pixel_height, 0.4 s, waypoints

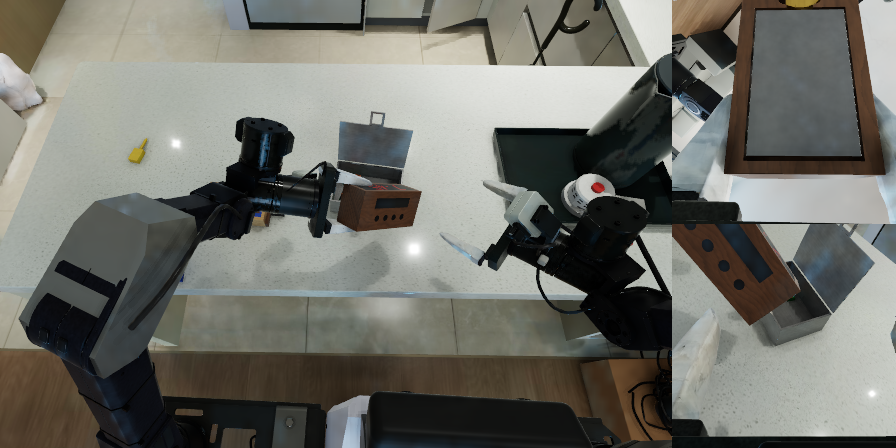R 196 497 259, -73 26 63, 59 -22 78, 93. L 36 513 277, 96 28 0, 20 -68 71, 62. Camera 691, 0 90 43, 100 0 0

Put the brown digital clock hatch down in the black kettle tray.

R442208192516470493501 L364201200472494493459
